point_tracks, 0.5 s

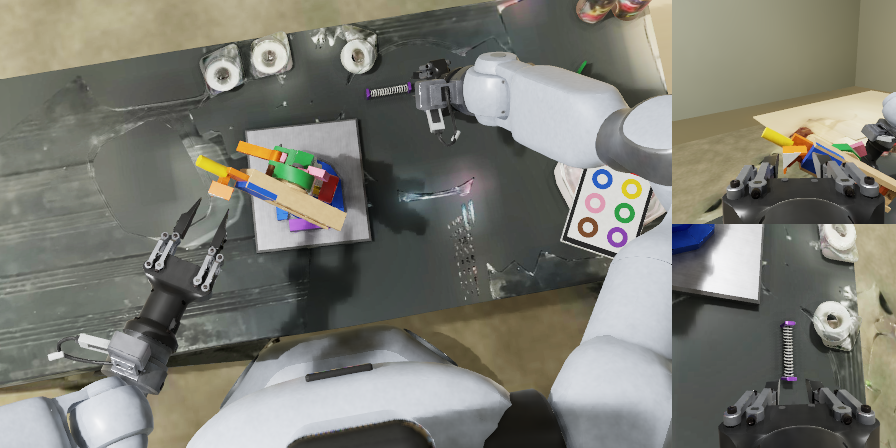R 137 -237 1497, -32 -17 93, -14 -96 -23, 30. L -163 -17 1137, 36 -86 37, 93 37 -5, 39. Camera 1500, 0 -16 -99
0: (445.5, 88.7, 1.385)
1: (417.1, 101.1, 1.502)
2: (413.5, 72.3, 1.491)
10: (172.3, 292.1, 1.092)
11: (232.2, 219.3, 1.135)
12: (190.9, 202.9, 1.138)

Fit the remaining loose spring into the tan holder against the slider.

0: (434.3, 91.1, 1.411)
1: (407.3, 103.3, 1.528)
2: (403.7, 75.4, 1.517)
10: (172.4, 292.2, 1.092)
11: (232.1, 219.2, 1.135)
12: (191.1, 203.0, 1.138)
